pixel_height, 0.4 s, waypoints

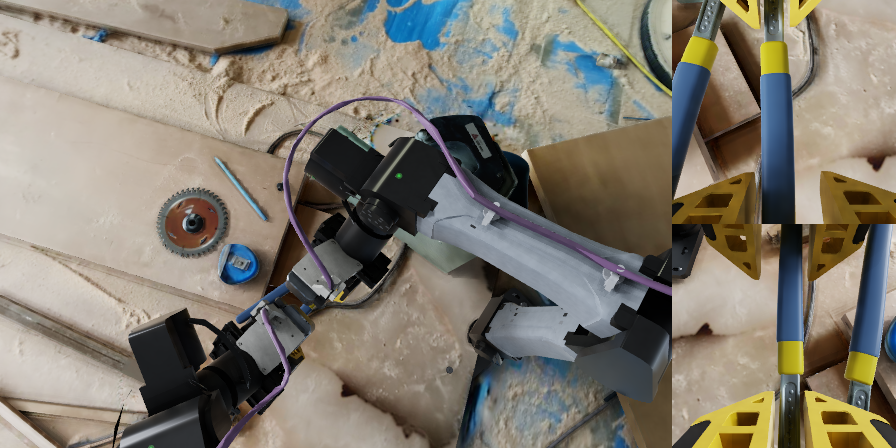R -15 593 76, -44 75 -49, -74 0 67, 10. L -73 607 7, 44 79 42, 72 -2 -70, 28. Camera 769, 0 96 27, 100 0 0

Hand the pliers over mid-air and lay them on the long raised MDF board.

R327285174502500498490 L281337162501499502472
